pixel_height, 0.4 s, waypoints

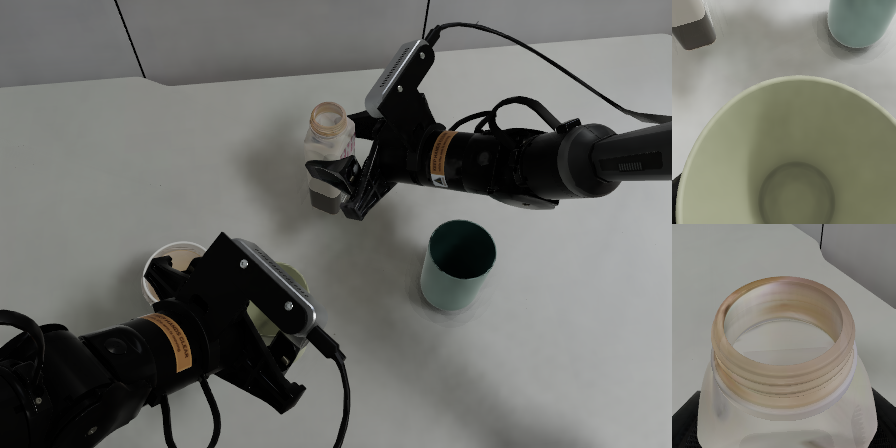R -3 575 415, -79 44 42, 47 0 88, 58. L -57 532 206, 48 72 51, 72 1 -69, 68. Camera 704, 0 88 48, 100 0 0

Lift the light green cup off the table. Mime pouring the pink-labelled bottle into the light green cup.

R331159185516499499494 L266346178499508501495
